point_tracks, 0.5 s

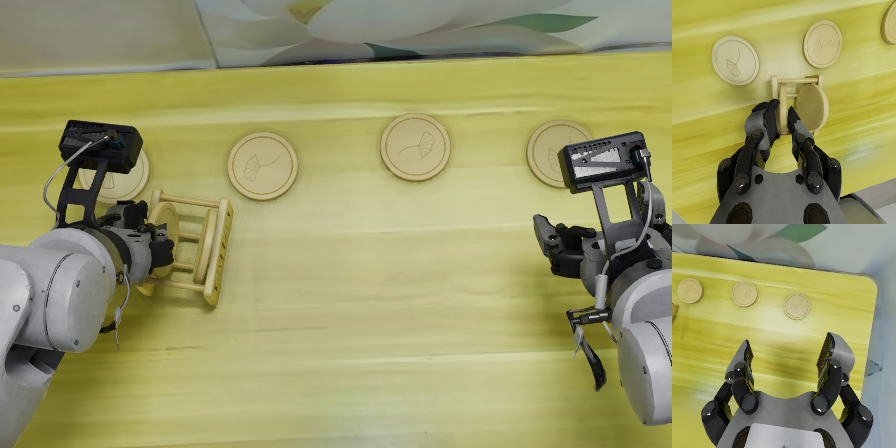R 235 -11 1038, -14 -48 87, 98 -20 4, 94. L -183 9 1105, 22 -20 96, 97 11 -20, 9. Camera 1163, 0 -23 -97
0: (636.3, 278.9, 0.934)
1: (529.2, 224.4, 1.036)
2: (647.2, 199.6, 1.041)
10: (100.9, 261.0, 0.990)
11: (165.5, 234.5, 1.102)
12: (137.6, 231.3, 1.108)

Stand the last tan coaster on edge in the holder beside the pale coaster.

0: (636.5, 279.0, 0.934)
1: (528.7, 224.7, 1.035)
2: (647.9, 199.5, 1.041)
10: (98.6, 261.5, 0.986)
11: (174.7, 235.5, 1.095)
12: (125.7, 229.4, 1.106)
